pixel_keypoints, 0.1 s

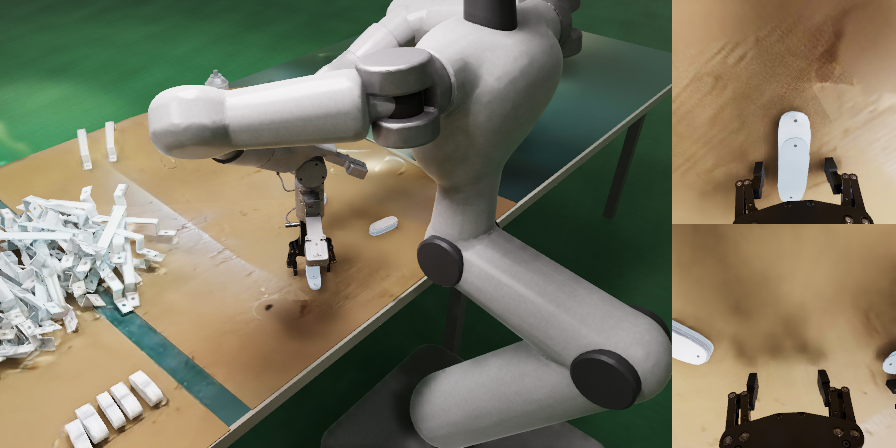R -73 -7 1443, 1 81 58, 16 58 -80, 61. L -52 91 1354, 0 81 59, -99 10 -13, 62. Camera 876, 0 -81 -58

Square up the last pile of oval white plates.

R466428500466480502470512498 L474492504458564504493558503
